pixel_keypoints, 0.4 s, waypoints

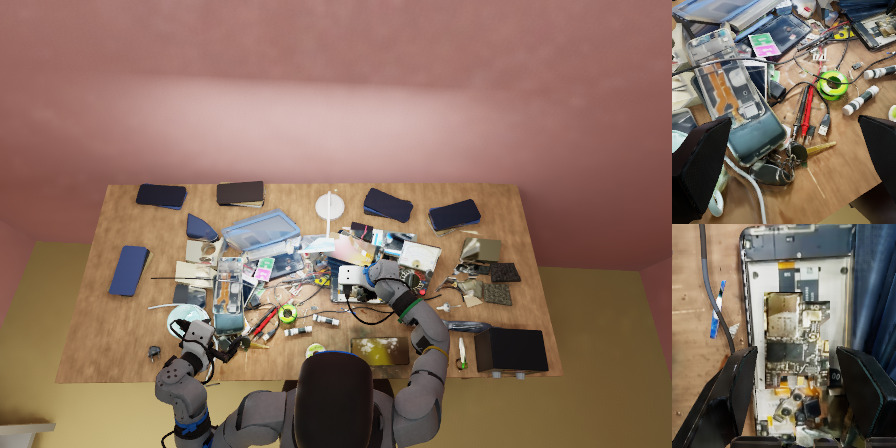R 68 181 1094, -32 40 86, 7 -90 44, 53. L -259 245 903, 36 -39 85, 90 38 -21, 82. Camera 1092, 1 -43 -90

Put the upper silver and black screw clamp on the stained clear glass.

R540578480522613484524579480 L353712500
